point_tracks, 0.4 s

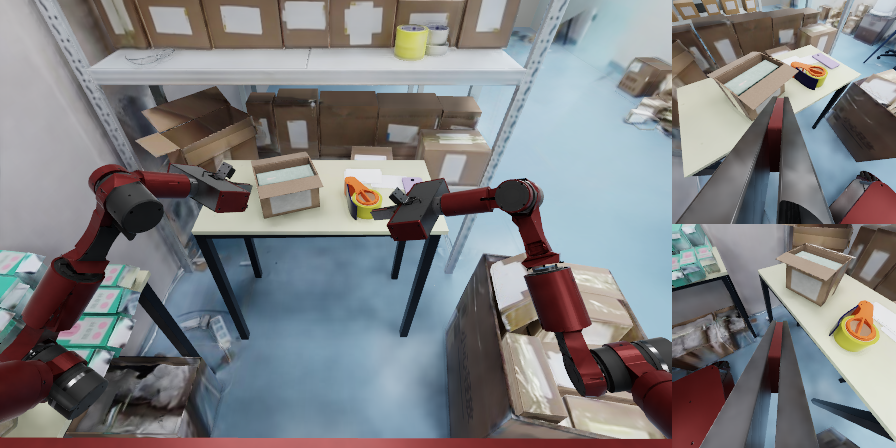R 98 -22 749, -73 9 68, 50 -61 62, 0. L -211 -81 746, 47 -6 88, 82 41 -40, 0. Base. Head 0 45. Camera 717, 0 -71 -70
0: (424.8, 208.1, 0.667)
1: (376.0, 216.9, 0.743)
2: (379.6, 211.9, 0.755)
10: (202.8, 187.3, 0.641)
11: (248.8, 190.8, 0.742)
12: (242.7, 187.6, 0.751)
base: (0.000, 0.000, 0.000)
head: (0.000, 0.779)

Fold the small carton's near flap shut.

0: (424.8, 208.0, 0.667)
1: (376.0, 216.9, 0.743)
2: (379.7, 211.9, 0.755)
10: (202.8, 187.3, 0.641)
11: (248.7, 190.7, 0.742)
12: (242.7, 187.5, 0.750)
base: (0.019, 0.001, 0.006)
head: (0.000, 0.777)
